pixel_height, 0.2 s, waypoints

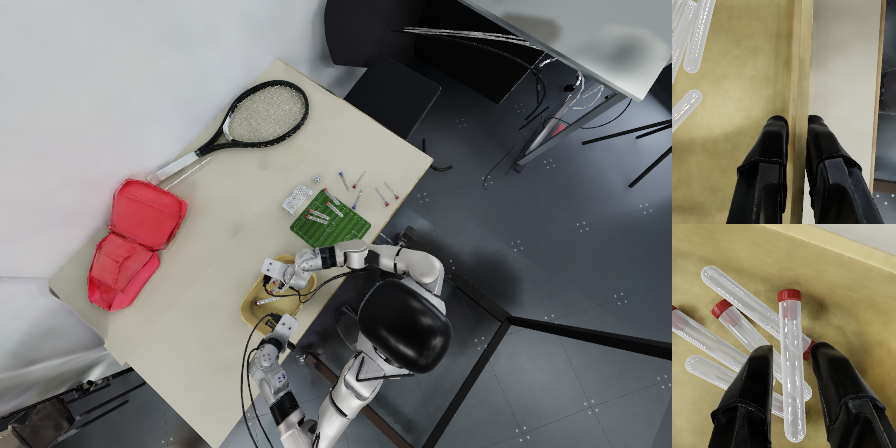R -169 852 41, -40 91 12, 31 1 95, 23. L -140 830 -103, 24 83 50, 83 9 -54, 5. Camera 880, 0 97 24, 100 0 0

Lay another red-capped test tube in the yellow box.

R284274030502498502501 L291320050500500500495
